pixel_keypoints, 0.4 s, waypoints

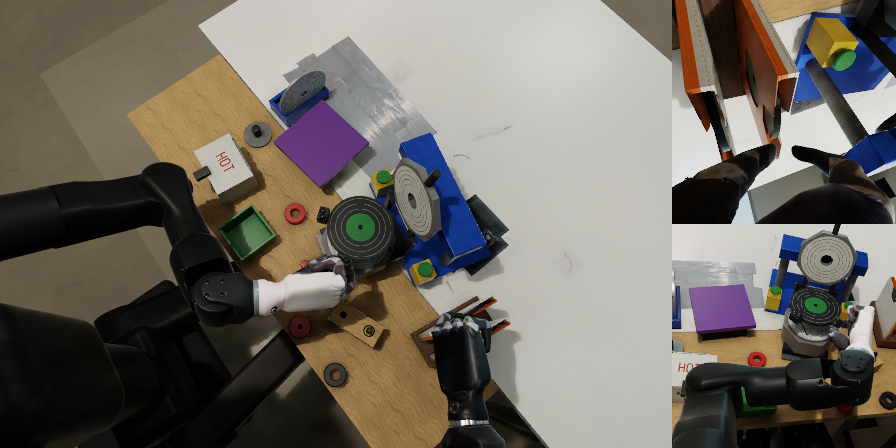R 208 157 749, 33 -34 88, -55 -83 -12, 11, tips -19 90 179, -20 122 189, -27 87 128, -44 92 126, -64 97 121. L 10 68 788, 42 -60 69, 88 45 -14, 25, tips -2 103 163, -4 152 168, 13 111 115, 30 104 112, 46 110 111. Camera 917, -1 -27 -96

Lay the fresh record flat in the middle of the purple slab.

R618710500632656500620630500t500501500 L465584500501508493490504491i500500500
